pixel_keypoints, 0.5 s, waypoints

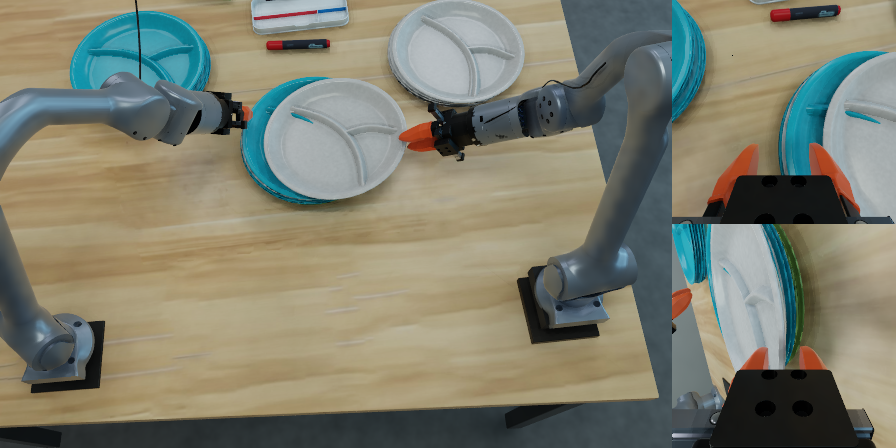R 129 -145 1059, -78 11 62, 59 43 68, 24. L -178 -196 1073, 22 -17 96, 97 12 -20, 42. Camera 999, -2 -41 -91

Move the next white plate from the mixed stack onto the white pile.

R627361508563377515569386500 L371335500418338499383332501
